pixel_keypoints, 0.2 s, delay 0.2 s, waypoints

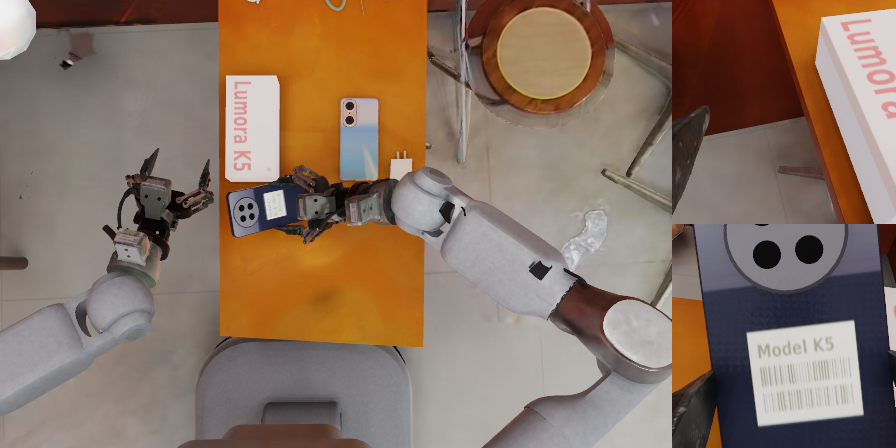R -110 -33 1171, -82 1 57, -13 -98 -17, 78. L -263 -117 1126, 18 -82 54, 98 21 -1, 88. Camera 1254, 0 -6 -100

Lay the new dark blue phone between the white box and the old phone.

R500473506442479496447432506 L326482500377407500319389501
